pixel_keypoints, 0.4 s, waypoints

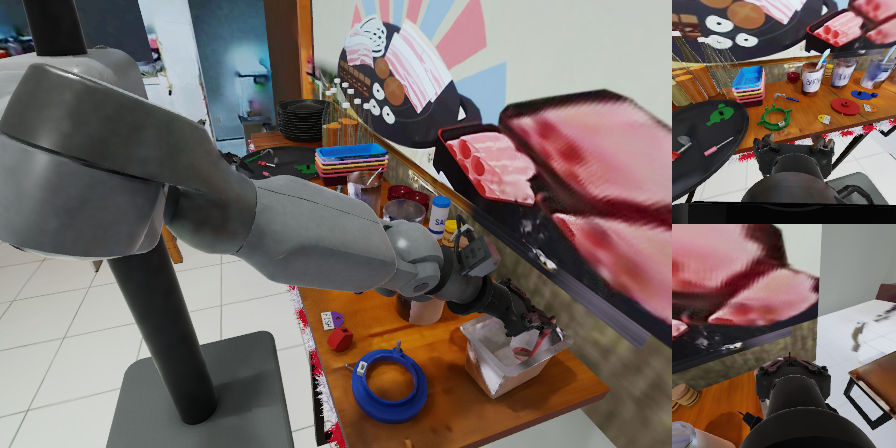R 356 168 547, 86 39 32, -1 65 -76, 3. L -297 -163 1162, 80 49 35, 4 53 -85, 89. Camera 590, -1 -85 -53

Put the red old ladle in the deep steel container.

R662618501707635515721670486
